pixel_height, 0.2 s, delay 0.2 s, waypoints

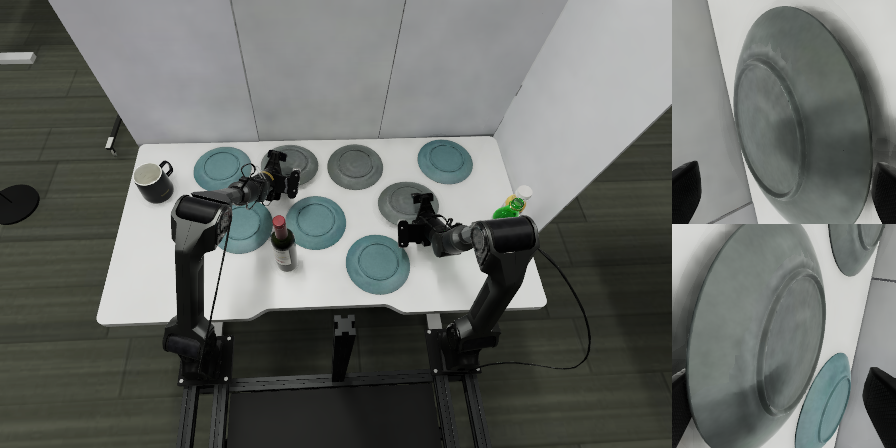R 249 972 582, -16 62 77, -12 -78 61, 94. L -149 972 721, 20 65 74, -18 76 -62, 93. Camera 1032, 2 87 49, 100 -2 0

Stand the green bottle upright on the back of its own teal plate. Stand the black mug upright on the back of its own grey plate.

R422220075493509508499 L272179080499500500501
